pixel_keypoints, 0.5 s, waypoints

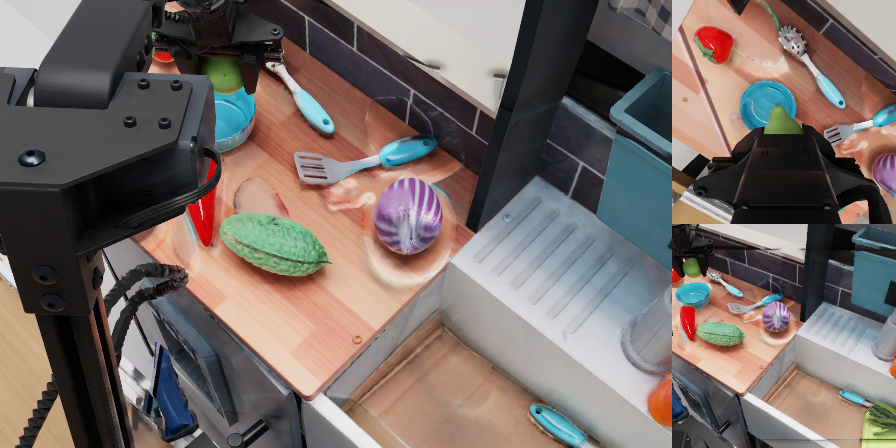R -88 -120 680, 3 39 92, 99 10 -7, 36. Camera 608, 0 -52 -85

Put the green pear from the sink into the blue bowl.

R352145539367284530391286534
